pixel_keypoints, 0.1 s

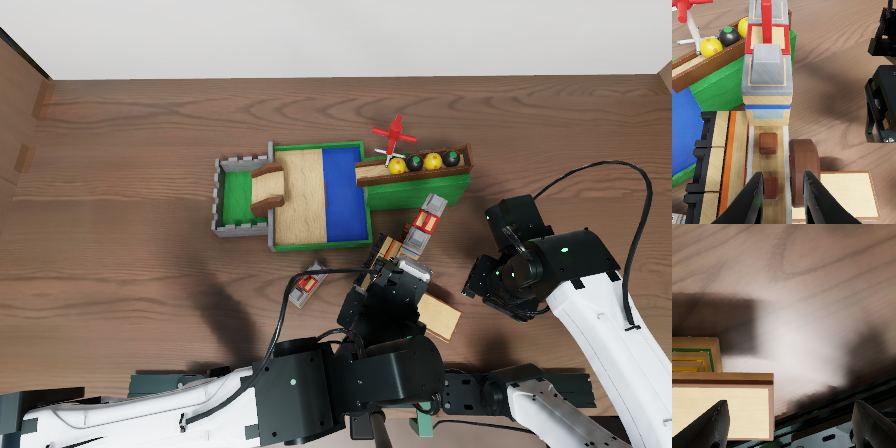R 264 125 653, 3 35 94, 88 43 -19, 56. L 90 88 529, 44 -47 77, 86 45 -23, 20. Camera 806, -2 -34 -94

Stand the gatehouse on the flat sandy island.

R677586500626592500671624500 L530680524571600525549582520
